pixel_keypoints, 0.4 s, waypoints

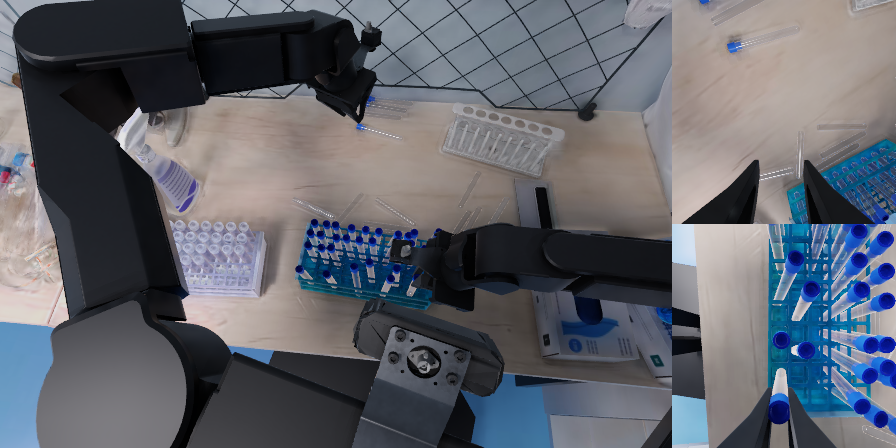R 131 90 608, -39 30 87, 17 -91 38, 11. L 29 -200 694, 25 38 89, 78 47 -42, 31. Base. Camera 722, -4 -42 -91

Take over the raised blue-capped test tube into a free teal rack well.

R631568530579597528581580521 L499261500528344498504327501 B500500500
